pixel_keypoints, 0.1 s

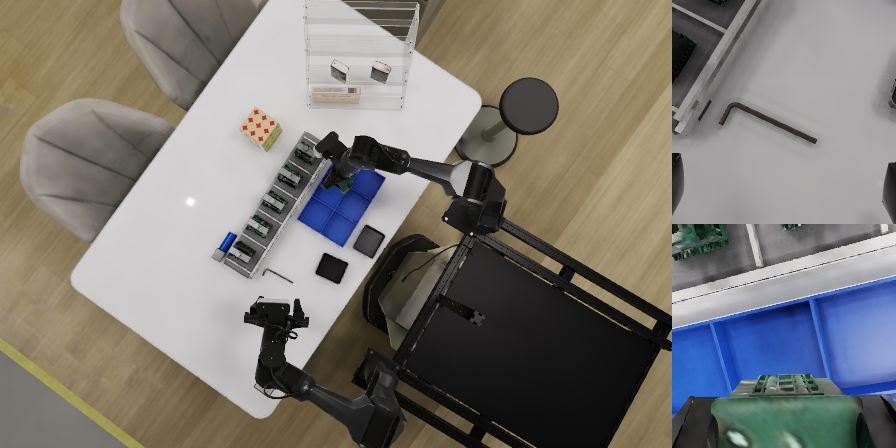R 4 -143 1049, -27 9 96, 69 -68 25, 50. L -154 212 997, -5 -48 87, 99 11 11, 79. Camera 1187, 0 -5 -100

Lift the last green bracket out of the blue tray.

R514420492493452488508437491 L439667500463620500423615499
